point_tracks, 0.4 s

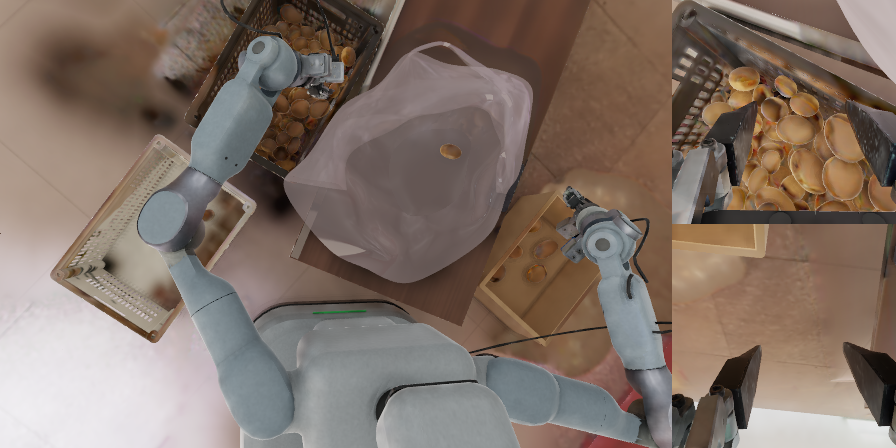R 645 -79 1160, 26 -42 87, -82 -58 -3, 56. L -10 -366 1092, 38 -21 90, 3 98 22, 56. Camera 1468, 15 1 -99
0: (587.9, 212.2, 1.056)
1: (588.5, 202.5, 1.162)
2: (565.8, 186.2, 1.159)
10: (311.3, 73.7, 0.984)
11: (332.4, 94.2, 1.100)
12: (331.3, 62.5, 1.084)

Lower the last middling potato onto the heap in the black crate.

0: (587.8, 212.1, 1.056)
1: (588.6, 202.5, 1.162)
2: (565.6, 186.0, 1.159)
10: (353.8, 101.5, 1.019)
11: (376.1, 121.4, 1.126)
12: (379.2, 91.1, 1.110)
